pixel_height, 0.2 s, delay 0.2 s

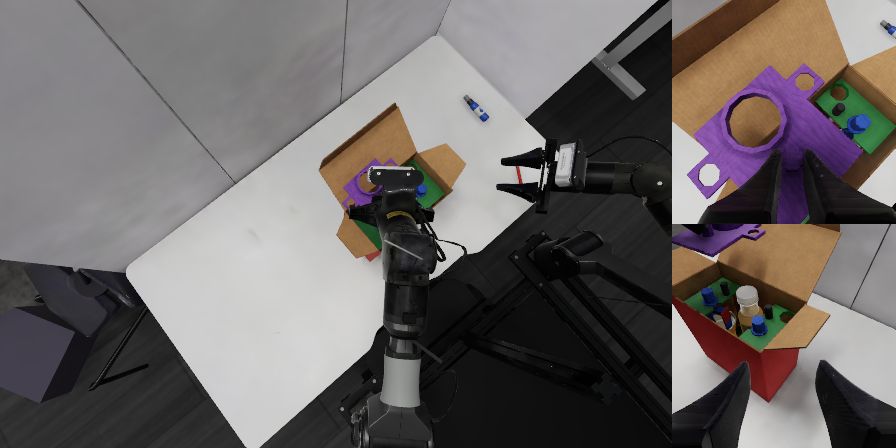R 347 644 231, -85 49 22, 24 -1 97, 48. L 99 623 172, 1 82 57, 100 1 -3, 15. Camera 948, 1 98 20, 100 -1 0

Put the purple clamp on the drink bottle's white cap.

R506174305500500500499 L399200294496503500485
